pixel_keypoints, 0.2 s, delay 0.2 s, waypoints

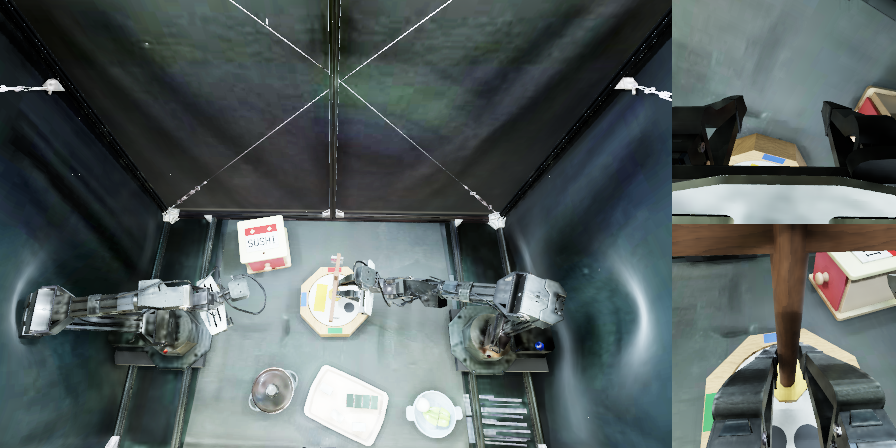R 1 189 1107, -92 7 38, 11 -89 44, 15. L -311 243 1069, 19 35 92, -39 -83 40, 64. Camera 1247, 1 -44 -90

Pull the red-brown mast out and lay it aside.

R546589498506595500506585495 L369619500386609500394650500
